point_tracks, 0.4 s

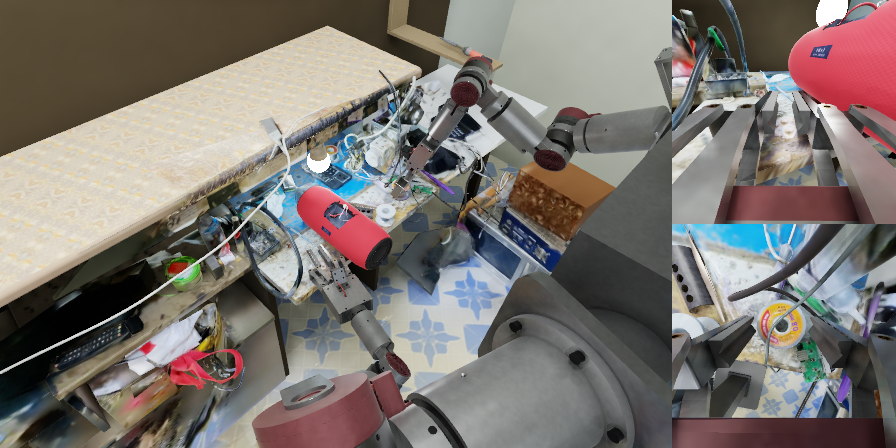R 181 -104 1204, -27 50 82, 56 -62 56, 64. L -47 72 1053, -45 -57 69, 89 -34 30, 17. Camera 845, 0 -68 -73
0: (419.8, 159.5, 1.105)
1: (394.1, 195.2, 1.181)
2: (408.4, 178.1, 1.227)
10: (339.3, 286.7, 0.970)
11: (323.5, 251.0, 1.059)
12: (309.7, 256.6, 1.048)

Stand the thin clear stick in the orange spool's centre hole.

0: (419.8, 159.5, 1.105)
1: (394.0, 195.1, 1.181)
2: (408.4, 178.0, 1.227)
10: (337.3, 285.6, 0.975)
11: (322.1, 250.1, 1.064)
12: (307.6, 255.9, 1.052)
